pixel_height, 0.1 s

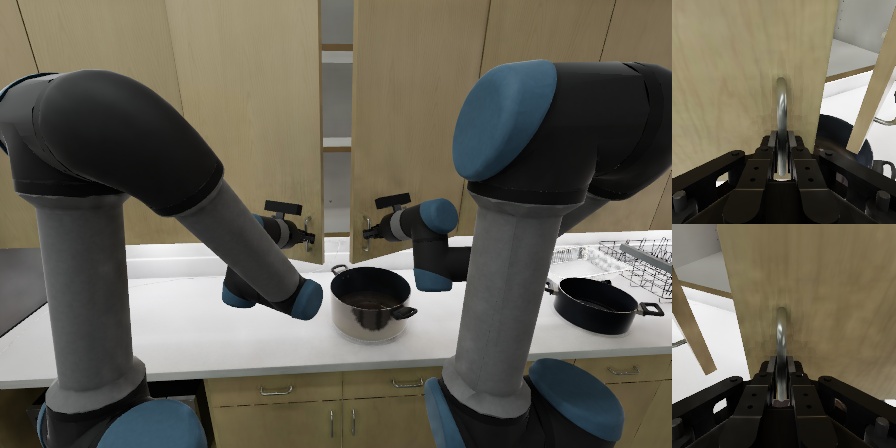R 97 352 842, -42 47 77, 88 0 48, 8. L -87 354 829, 36 40 84, 92 0 -40, 8. Camera 784, 0 36 93, 100 0 0

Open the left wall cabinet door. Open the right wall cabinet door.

R383241431495500498492 L294243431498502501492
